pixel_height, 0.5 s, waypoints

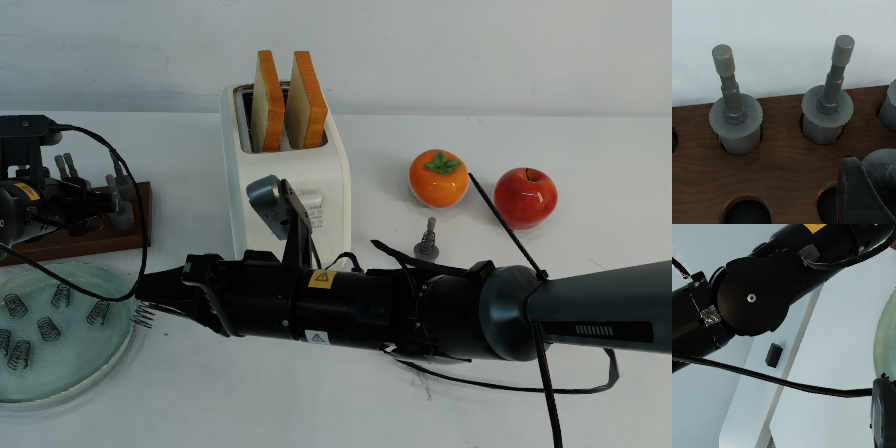R -141 363 307, -96 17 22, 24 89 38, 14. L -301 429 499, -5 59 81, 100 0 7, 25. Camera 507, 1 68 73, 100 -2 0

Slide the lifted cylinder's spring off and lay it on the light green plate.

R160288145500501500496 L072203072498500500475
